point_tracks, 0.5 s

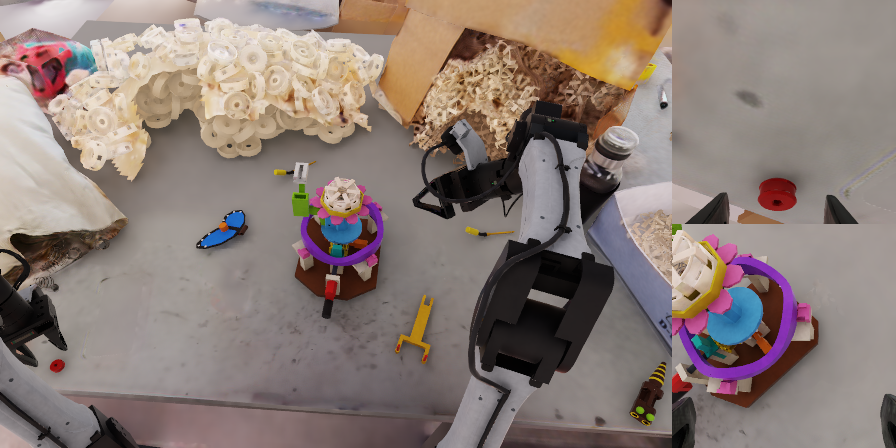R 175 -55 736, -62 12 78, 71 -34 62, 93. L -512 226 744, 16 77 62, 82 -45 35, 46. Camera 761, 0 -61 -80
0: (499.1, 178.7, 0.643)
1: (416.9, 202.5, 0.701)
2: (453.2, 183.3, 0.771)
10: (2.8, 307.7, 0.670)
11: (66.4, 341.2, 0.756)
12: (26.5, 362.3, 0.733)

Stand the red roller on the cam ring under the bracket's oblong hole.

10: (8.1, 315.1, 0.677)
11: (71.0, 348.2, 0.761)
12: (31.9, 369.2, 0.738)
